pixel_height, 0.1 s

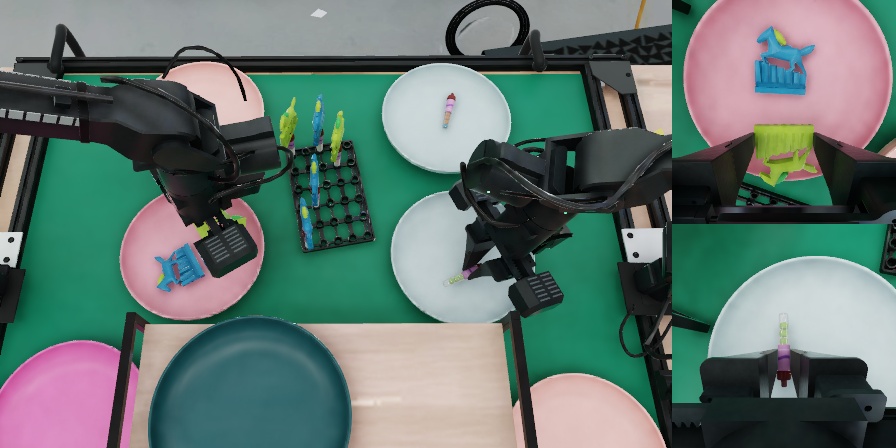R 183 706 233, -36 91 -20, -39 5 92, 10. L -169 693 284, -3 100 -6, -55 4 83, 54. Camera 749, 0 92 39, 100 0 0

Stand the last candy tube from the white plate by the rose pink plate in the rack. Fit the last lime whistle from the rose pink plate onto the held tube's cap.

R468265050512488503490 L214226069501503493460
